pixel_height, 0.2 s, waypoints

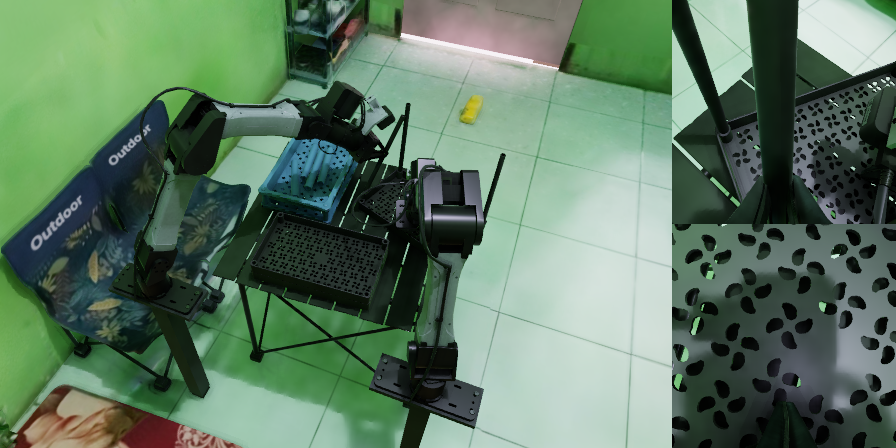R 192 1011 895, 0 86 50, 100 1 -3, 0. L 111 864 988, 74 62 26, 39 -9 -92, 10. Camera 1034, 0 75 66, 100 0 0

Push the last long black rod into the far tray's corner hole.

R414225017496501500500 L382153167500500500490
